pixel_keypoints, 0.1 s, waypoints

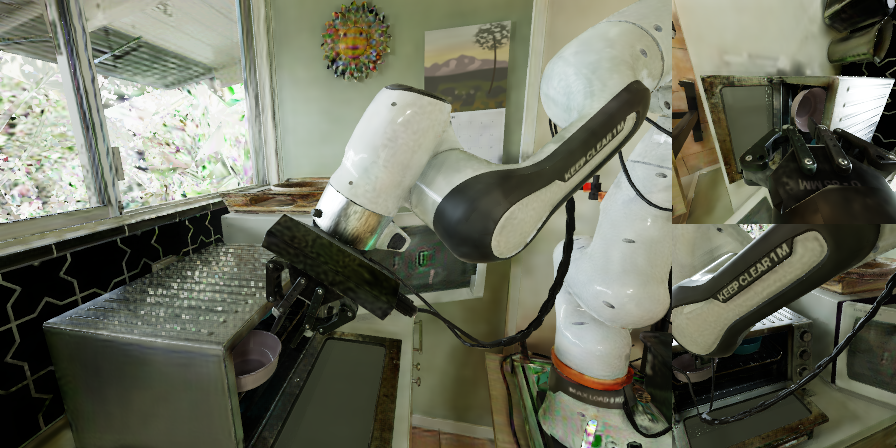R -67 150 438, -45 84 32, -86 -50 11, 29. Camera 476, -4 -97 -22

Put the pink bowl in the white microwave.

R487566516463678515437653515
